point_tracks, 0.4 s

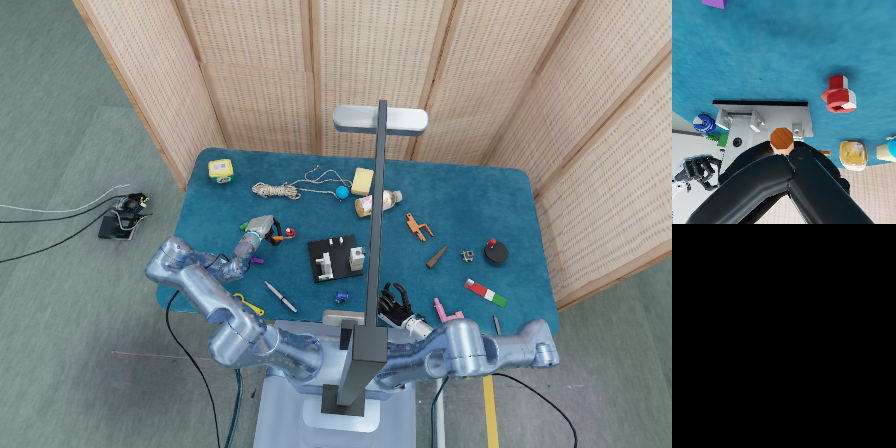R 178 189 1215, 16 -96 22, -54 11 83, 22, tips -29 100 108, -51 117 133, -52 87 95, -55 85 65, -70 83 53. L -195 51 1339, 74 39 55, 1 -82 57, 16, tips 19 102 111, 43 111 135, 38 76 82, 48 74 63, 62 70 51. Camera 1297, 2 -47 -88
0: (387.6, 322.6, 1.188)
1: (396.9, 284.0, 1.197)
2: (388.1, 283.7, 1.232)
3: (-0.029, 0.100, 0.108)
4: (-0.051, 0.117, 0.133)
5: (-0.052, 0.087, 0.095)
6: (-0.055, 0.085, 0.065)
7: (-0.070, 0.083, 0.053)
10: (250.2, 225.4, 1.274)
11: (280.5, 234.4, 1.349)
12: (279.5, 243.0, 1.329)
13: (0.019, 0.102, 0.111)
14: (0.043, 0.111, 0.135)
15: (0.038, 0.076, 0.082)
16: (0.048, 0.074, 0.063)
17: (0.062, 0.070, 0.051)

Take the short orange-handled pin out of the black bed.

0: (387.6, 322.6, 1.188)
1: (397.5, 284.1, 1.195)
2: (387.5, 283.7, 1.235)
3: (-0.029, 0.100, 0.107)
10: (234.7, 226.6, 1.313)
11: (263.8, 236.3, 1.391)
12: (262.9, 241.3, 1.382)
